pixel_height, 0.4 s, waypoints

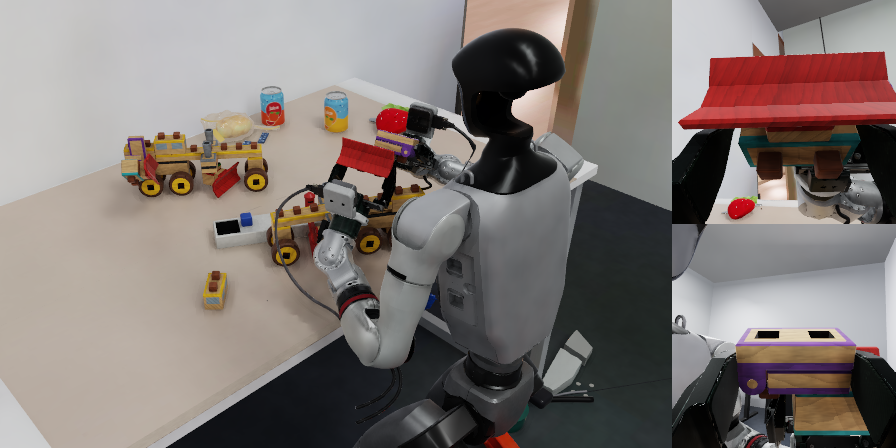R 99 503 1031, -34 -60 -72, -88 -5 47, 63. L 53 530 1018, 36 -70 62, 89 6 -45, 77. Camera 754, 0 54 84, 100 1 0

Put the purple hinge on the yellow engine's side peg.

R396143250504504498486 L367171212499501500502
